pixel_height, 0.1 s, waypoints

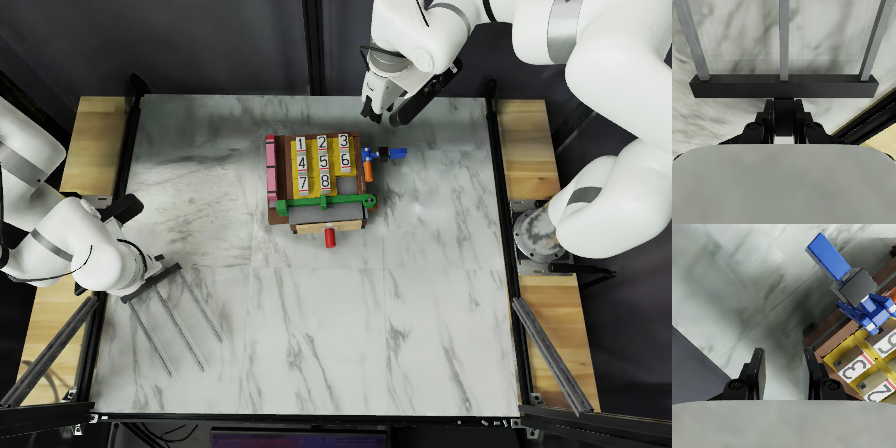R 94 816 544, 0 100 0, -65 0 -76, 30. L -418 947 225, -18 95 25, -82 0 -57, 16. Camera 991, 0 94 33, 100 0 0

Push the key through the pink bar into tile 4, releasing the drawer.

R381111175500500500501 L142208106498422496484
